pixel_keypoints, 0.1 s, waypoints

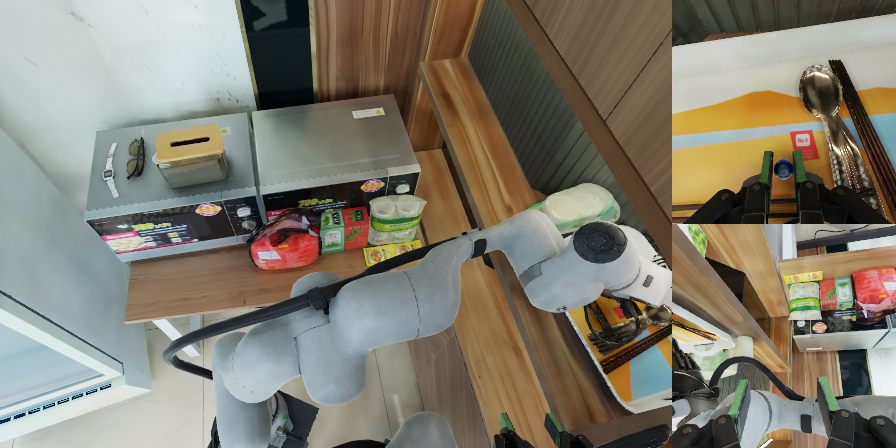R 286 297 654, 4 -28 96, -100 1 4, 57. L 588 144 905, 58 34 74, 16 84 -51, 17. Camera 1331, 0 -52 -85

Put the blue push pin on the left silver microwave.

R727881500714796500666795500 L767578475781605477776591469
